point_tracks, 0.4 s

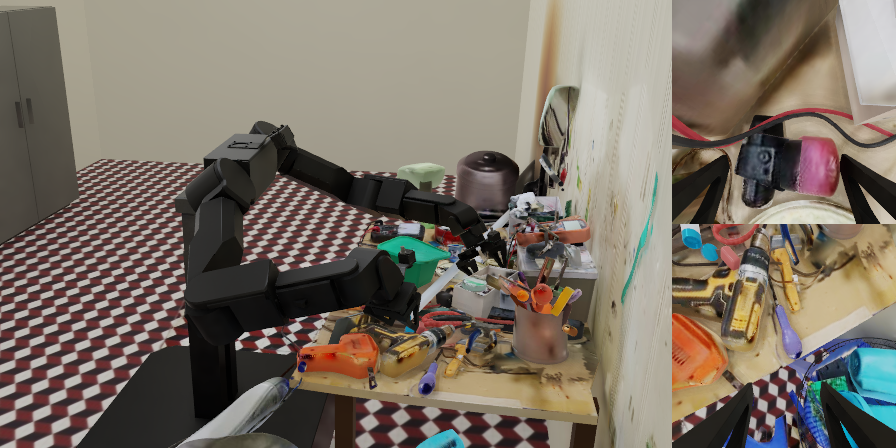R 130 191 1394, 41 70 59, 77 8 -63, 53. L 421 137 1934, 45 89 -10, -83 37 -41, 87. Base. Camera 818, 0 -94 -34
0: (379.7, 282.3, 1.323)
1: (387.3, 319.2, 1.417)
2: (418.6, 325.5, 1.371)
10: (471.2, 235.1, 1.945)
11: (477.1, 282.8, 1.912)
12: (506.5, 266.8, 1.955)
base: (0.000, 0.000, 0.000)

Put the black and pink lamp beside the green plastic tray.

0: (379.8, 282.1, 1.323)
1: (387.3, 319.0, 1.417)
2: (418.8, 325.3, 1.371)
10: (471.9, 236.1, 1.945)
11: (477.5, 283.9, 1.911)
12: (507.3, 267.8, 1.955)
